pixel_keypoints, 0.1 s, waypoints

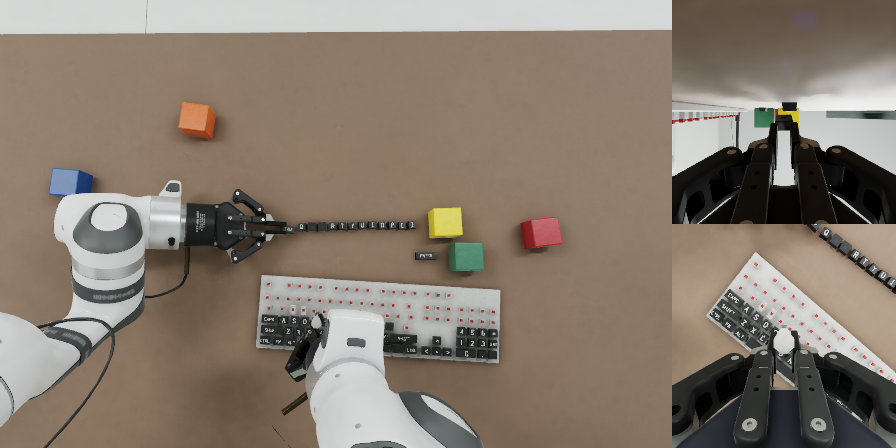R -25 156 712, -19 -16 97, 81 -59 6, 15. L -104 8 839, 94 5 35, 1 -99 12, 13. Camera 867, 0 -11 -99

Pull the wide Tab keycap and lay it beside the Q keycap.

R532712483504668485512654484 L378501517444496514444512515
